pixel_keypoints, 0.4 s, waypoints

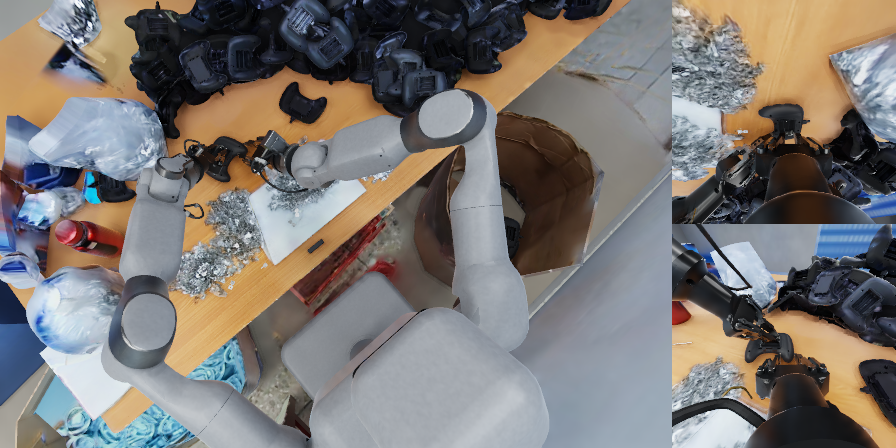R -252 -200 1225, -68 -23 70, 47 -87 18, 32. L -304 -200 1210, 19 -42 89, -86 -51 -6, 19. Camera 1906, 0 -20 -98

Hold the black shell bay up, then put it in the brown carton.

R432397500403399501411379499 L366410506382386506392395505
